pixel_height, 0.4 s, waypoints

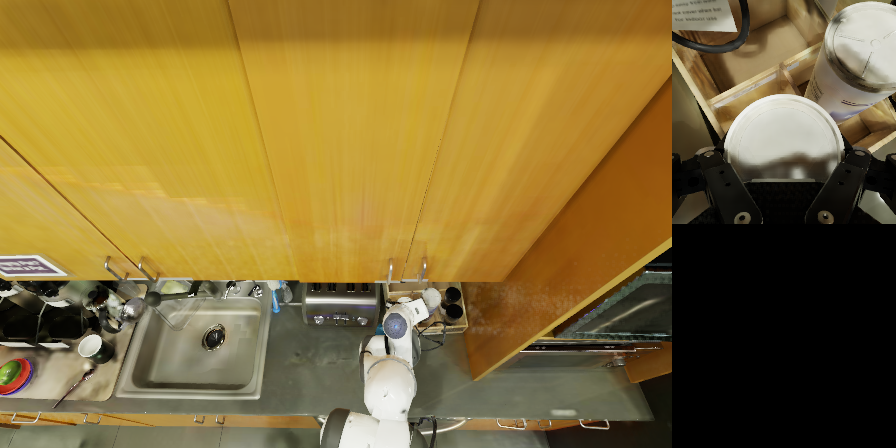R 226 1270 502, 26 83 49, 88 0 -47, 77. Camera 1553, -3 82 58, 100 3 0

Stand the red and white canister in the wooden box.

R406308284500500501511
